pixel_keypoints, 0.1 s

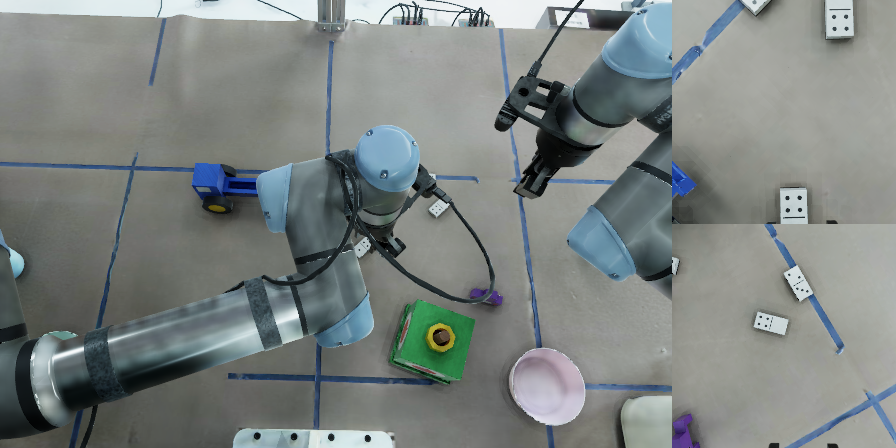R 309 -69 707, -1 35 94, 54 -79 30, 35. L 57 28 795, -1 35 94, 68 69 -25, 35. Camera 807, 1 -35 -94

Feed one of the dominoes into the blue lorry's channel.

R726379500683454501695420499 L537472446545533451517491457
